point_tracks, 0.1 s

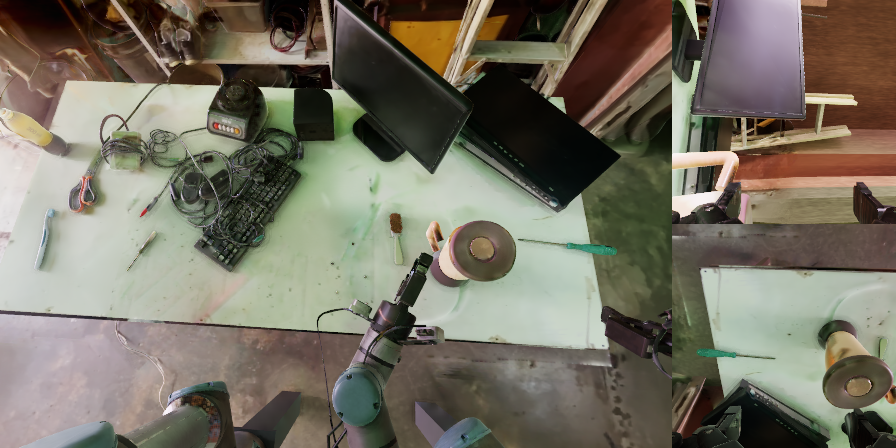R 444 133 500, 6 -18 98, -100 -5 5, 88. L 181 68 685, 48 -87 16, -9 -23 -97, 87. Camera 948, -3 -31 -95
0: (721.1, 360.2, 0.383)
1: (673.1, 315.7, 0.498)
2: (597.6, 311.3, 0.503)
10: (398.7, 310.9, 0.666)
11: (429.8, 253.7, 0.633)
12: (421.1, 260.6, 0.737)

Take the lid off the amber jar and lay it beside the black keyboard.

10: (412.2, 330.9, 0.687)
11: (454.5, 282.6, 0.659)
12: (440.5, 288.6, 0.762)
